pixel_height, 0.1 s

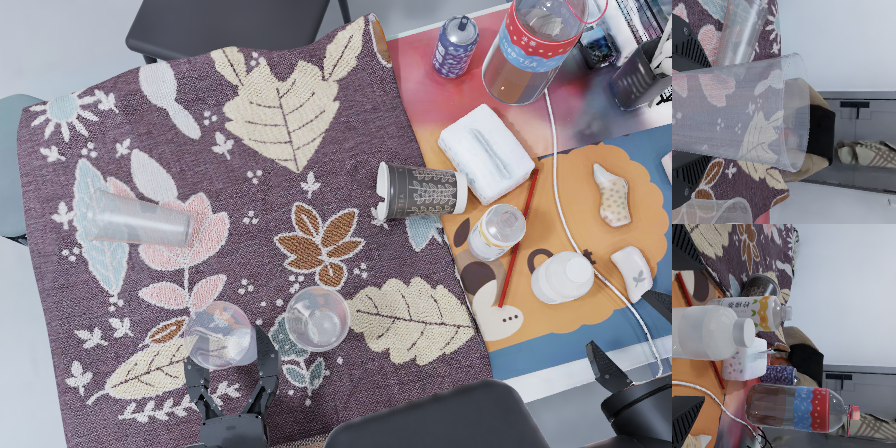R 392 919 106, -62 18 76, 77 0 63, 108. L -147 911 70, -11 26 96, 99 -5 13, 72. Camera 1030, 0 97 25, 100 0 0

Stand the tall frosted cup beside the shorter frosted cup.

R608309110500500500499 L237341101502503505497
